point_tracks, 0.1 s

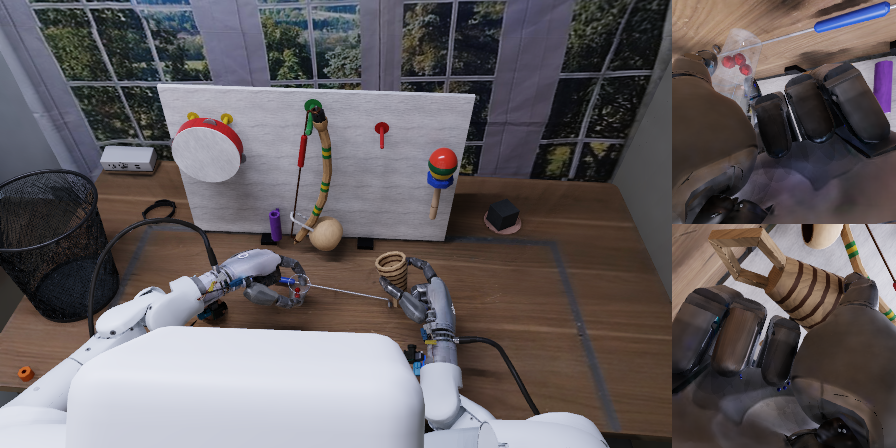R 118 104 1058, -74 -35 58, -67 48 -57, 54, tips -51 -137 228, -49 -207 229, -17 -149 123, 4 -150 118, 19 -160 112. L -76 140 1053, 58 58 58, 18 -78 60, 30, tips -69 140 224, -70 183 225, -34 144 125, -13 145 122, 3 153 114. Camera 954, 0 -71 -71
0: (444.0, 300.7, 0.989)
1: (404.4, 265.6, 1.079)
2: (382.4, 285.0, 1.037)
3: (-0.051, -0.137, 0.228)
4: (-0.049, -0.207, 0.229)
5: (-0.017, -0.149, 0.123)
6: (0.004, -0.150, 0.118)
7: (0.019, -0.160, 0.112)
10: (259.3, 261.5, 0.983)
11: (301.1, 282.6, 1.068)
12: (295.7, 303.7, 1.038)
13: (-0.069, 0.140, 0.224)
14: (-0.070, 0.183, 0.225)
15: (-0.034, 0.144, 0.125)
16: (-0.013, 0.145, 0.122)
17: (0.003, 0.153, 0.114)

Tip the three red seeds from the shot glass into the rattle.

0: (444.1, 300.8, 0.988)
1: (398.3, 271.1, 1.066)
2: (389.0, 279.3, 1.049)
4: (-0.048, -0.206, 0.229)
10: (278.7, 231.8, 0.972)
11: (312.4, 260.6, 1.058)
12: (309.0, 269.0, 1.049)
17: (0.003, 0.153, 0.113)
